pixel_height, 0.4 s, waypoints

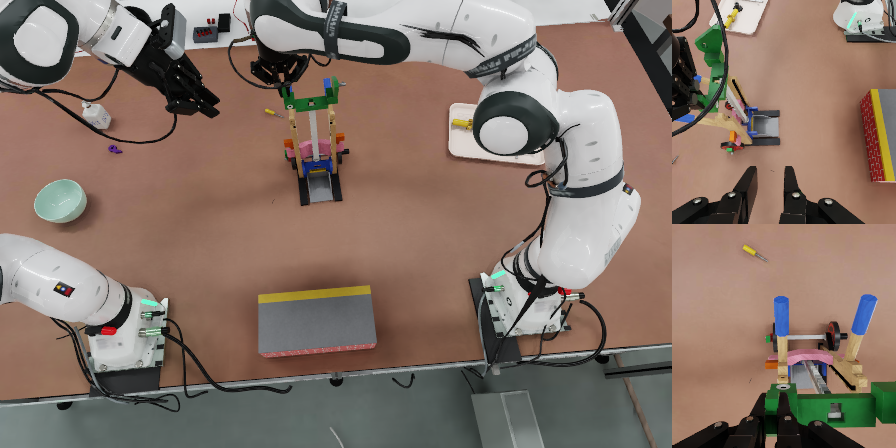R -131 699 676, 1 100 1, 99 -1 14, 11. L -248 579 522, 51 86 5, 10 -1 -99, 26. Camera 1050, -1 91 42, 100 1 0

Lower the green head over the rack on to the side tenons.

R285096331500500500489 L211106471
